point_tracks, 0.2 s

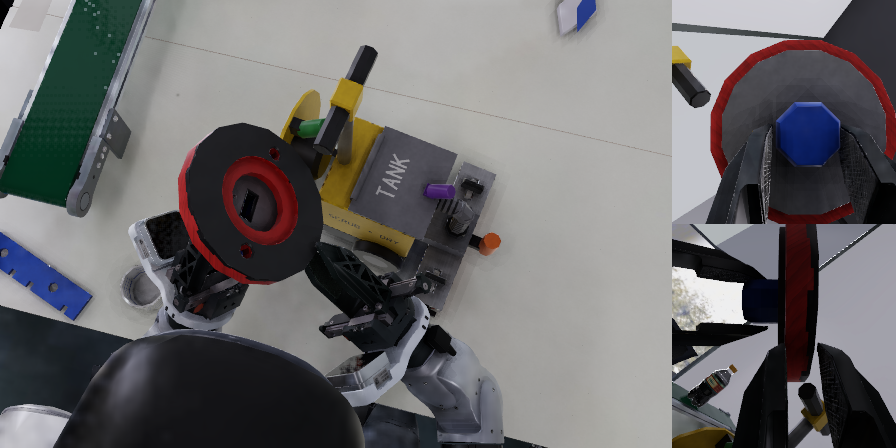R -15 26 512, -65 -65 -40, 68 -26 -69, 16. L -86 -8 507, 39 -71 -59, -63 27 -73, 34. Camera 761, 0 -28 -96
0: (406.6, 340.5, 0.560)
1: (303.6, 260.9, 0.525)
2: (332.3, 251.1, 0.500)
10: (192.3, 307.1, 0.578)
11: (203.6, 222.9, 0.487)
12: (253.8, 205.8, 0.526)

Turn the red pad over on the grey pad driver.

0: (419.2, 338.7, 0.549)
1: (318.8, 256.4, 0.511)
2: (339.1, 249.1, 0.494)
10: (192.4, 307.1, 0.578)
11: (211.2, 220.8, 0.492)
12: (248.2, 208.3, 0.521)
